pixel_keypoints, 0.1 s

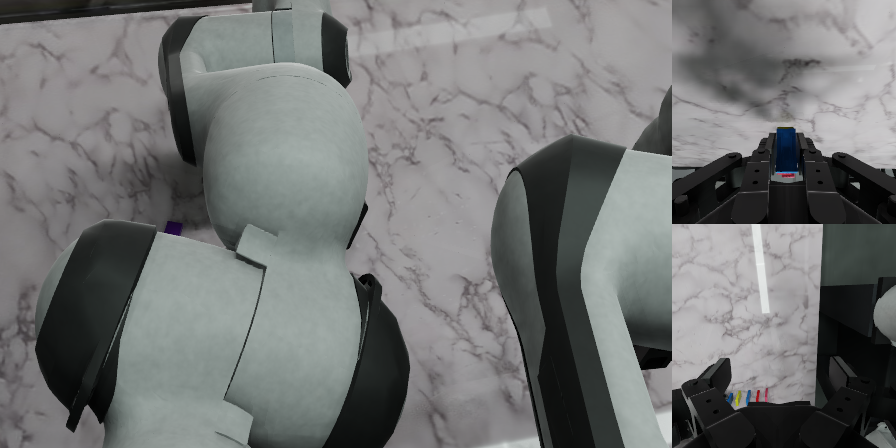R 221 60 683, -1 46 89, 10 89 -45, 85. L -23 53 974, 8 94 32, 99 -11 6, 18. Camera 945, 0 -43 -91

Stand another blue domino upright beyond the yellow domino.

R820512500 L472426513490570514473573515
